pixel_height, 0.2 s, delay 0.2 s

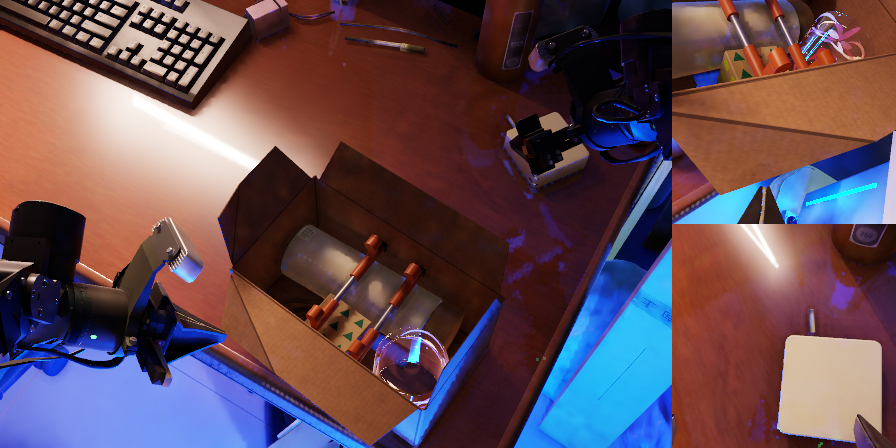R 232 770 586, -38 79 48, 86 11 50, 87. L -133 753 327, 81 58 11, 41 -42 -81, 0. Camera 874, -1 86 52, 100 2 0

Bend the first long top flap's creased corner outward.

R565132067500512483501 L227333112501500499500
